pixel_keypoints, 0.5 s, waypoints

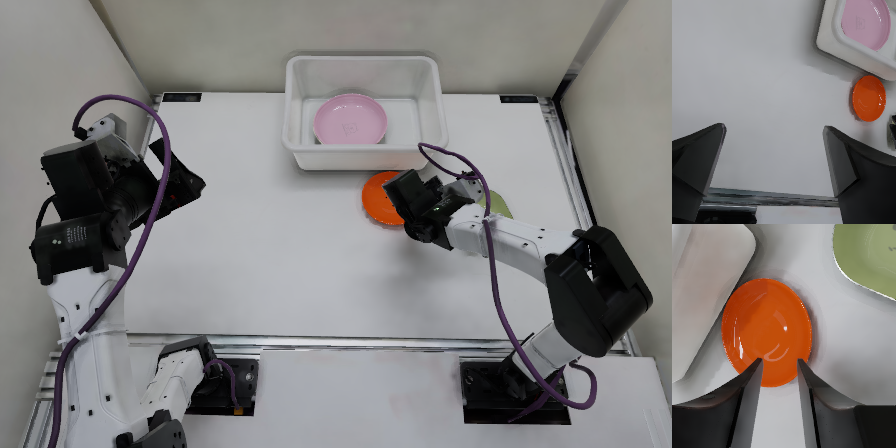R 179 -42 901, 30 -33 90, 60 80 9, 30. L -270 -55 683, 7 -44 89, 89 -38 -26, 87. Camera 877, 0 -46 -89

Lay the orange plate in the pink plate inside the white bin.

R568517534577475526588508525 L305498500
